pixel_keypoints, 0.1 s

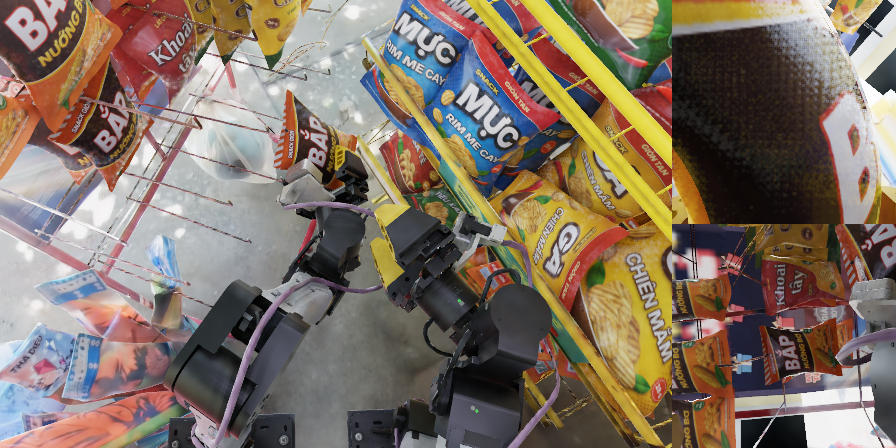R 56 10 569, -64 -70 32, 2 40 92, 94. L -20 -106 794, -16 -91 39, 79 -35 -50, 66. Camera 1427, 2 -34 -94

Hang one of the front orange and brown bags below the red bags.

R618624500550483500543537500 L495500516501390518465421512
